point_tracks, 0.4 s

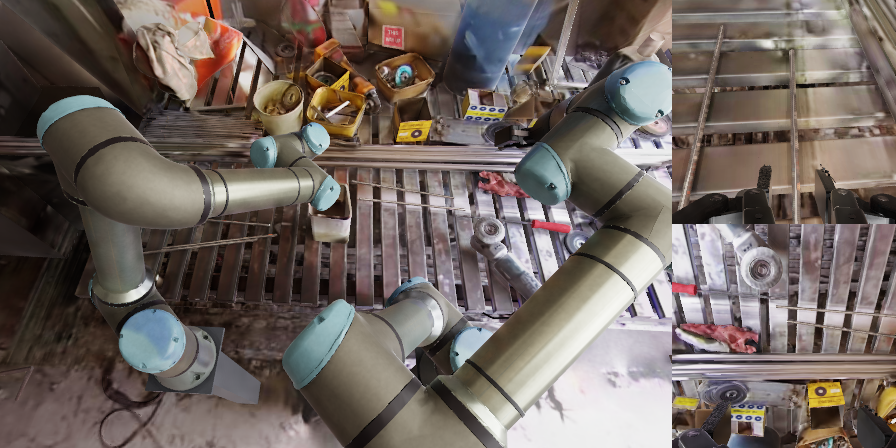R 374 -155 767, 2 1 100, -100 -5 2, 87. L -247 -114 1148, -64 31 70, 11 -87 48, 33. Camera 1014, 1 -49 -87
0: (555.6, 131.9, 0.647)
1: (549.0, 148.0, 0.766)
2: (495.4, 145.6, 0.768)
10: (275.0, 169.8, 1.064)
11: (255.7, 178.9, 1.161)
12: (251.9, 193.3, 1.135)

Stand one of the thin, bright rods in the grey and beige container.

0: (555.6, 131.9, 0.647)
1: (549.1, 148.0, 0.766)
2: (495.3, 145.6, 0.768)
10: (273.8, 173.5, 1.085)
11: (262.6, 185.5, 1.194)
12: (258.7, 199.7, 1.168)
